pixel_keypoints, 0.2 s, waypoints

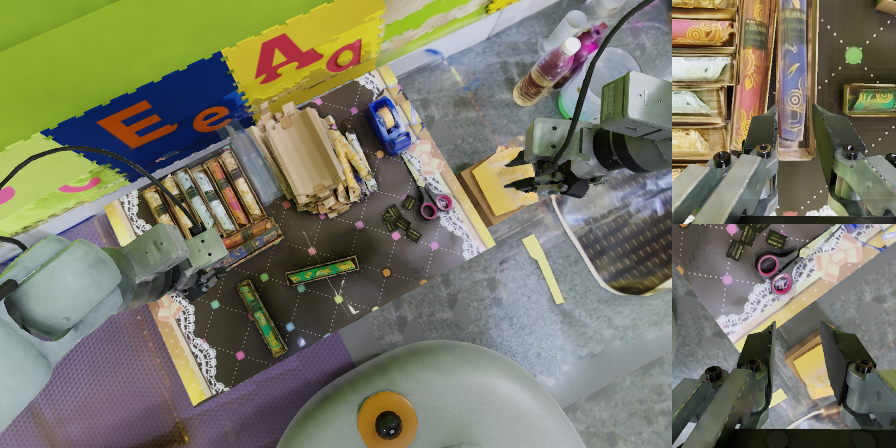R 243 -68 599, -33 9 94, 14 -98 14, 28. L -186 63 708, 27 0 96, 49 86 -14, 21. Camera 753, 0 -16 -99

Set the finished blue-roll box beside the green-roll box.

R748397500672455500675401501 L343571499394574500384546499
